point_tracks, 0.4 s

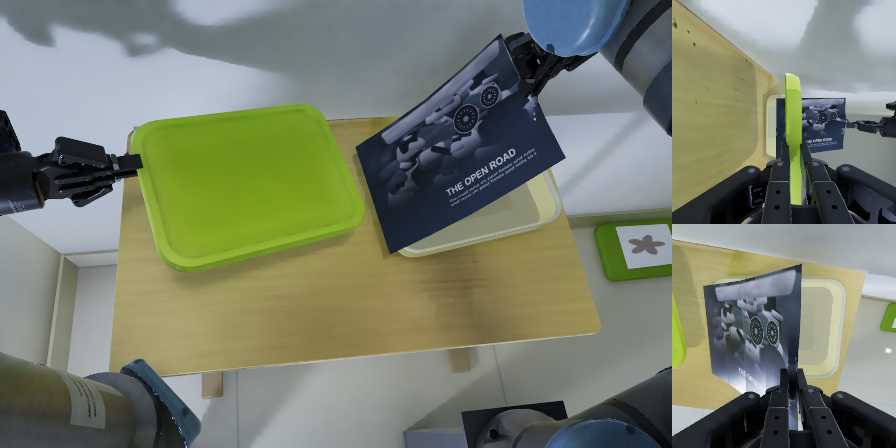R 248 -177 601, -5 40 92, 97 -21 15, 9. L -280 -80 652, 88 -21 42, 29 -47 -84, 11. Camera 753, 5 -40 -92
0: (581.0, 7.8, 0.491)
1: (521.0, 86.6, 0.599)
2: (541.6, 82.8, 0.604)
10: (32.6, 180.4, 0.601)
11: (132.4, 159.3, 0.639)
12: (133.9, 172.0, 0.664)

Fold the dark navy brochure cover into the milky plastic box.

0: (680.9, -18.4, 0.494)
1: (606.3, 64.1, 0.603)
2: (620.0, 61.5, 0.606)
10: (92.9, 170.3, 0.609)
11: (189.1, 157.6, 0.648)
12: (188.6, 165.9, 0.665)
